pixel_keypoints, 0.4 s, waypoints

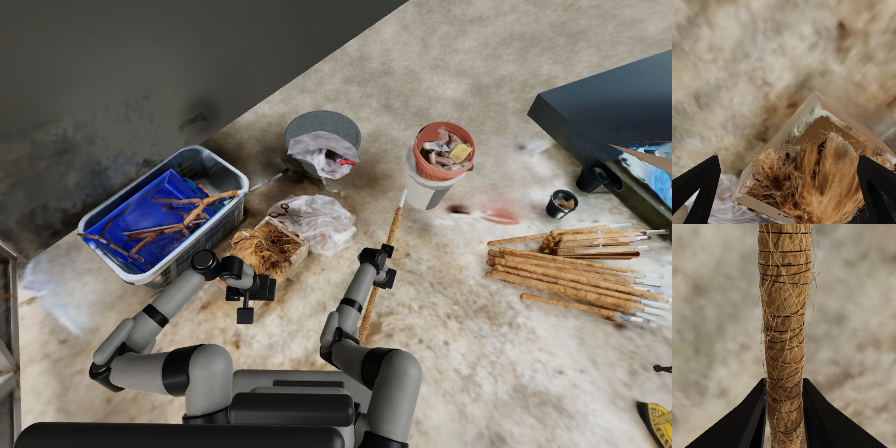R 146 199 1376, 4 35 93, 95 28 -15, 22. L -239 217 1157, -1 54 84, -100 -1 -1, 89. Camera 1376, 3 -56 -83

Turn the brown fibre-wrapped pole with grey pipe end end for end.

R539583513533595510537600511 L413585500
